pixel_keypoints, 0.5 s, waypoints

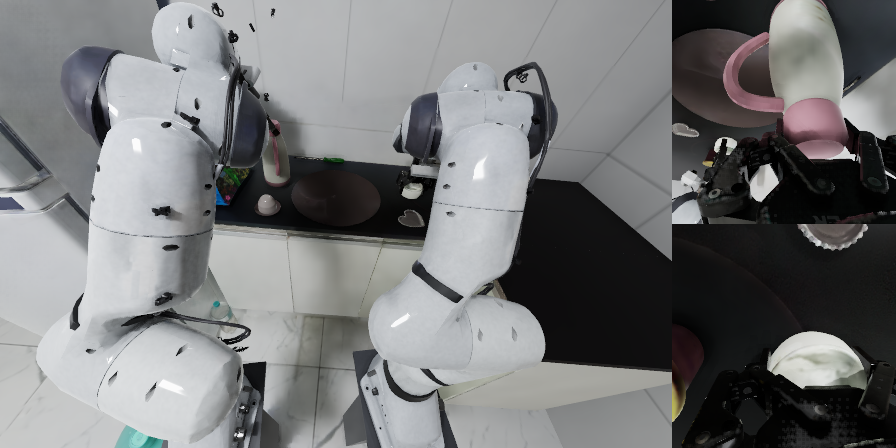R 321 -129 1004, -8 71 70, -100 -10 -2, 85. L -227 -345 853, 42 44 79, -46 -65 60, 62. Camera 611, 7 -70 -71

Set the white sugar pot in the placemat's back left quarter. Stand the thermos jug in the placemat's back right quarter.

R584414489582452490567451490 L414311488436351476440357504
